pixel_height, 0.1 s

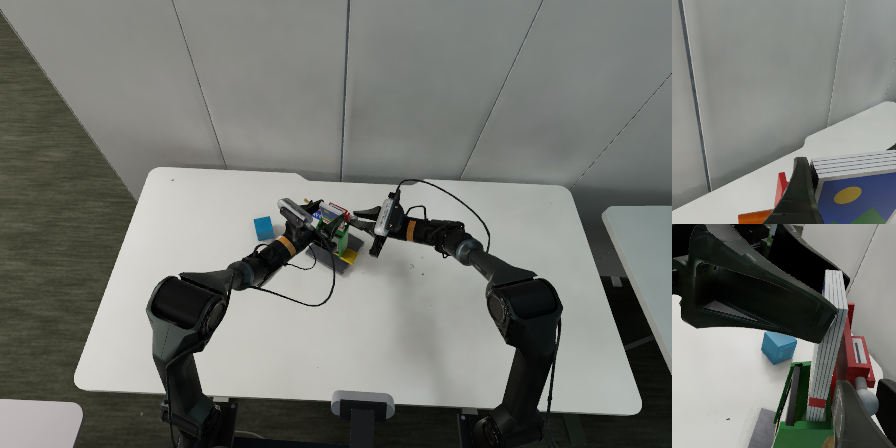R 73 816 524, -88 29 38, 34 -19 92, 15. L 3 792 525, 68 8 73, 74 -5 -67, 61. Camera 1042, 2 85 53, 100 -3 0

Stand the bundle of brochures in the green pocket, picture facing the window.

R357218226500500500499 L328214244499499500460
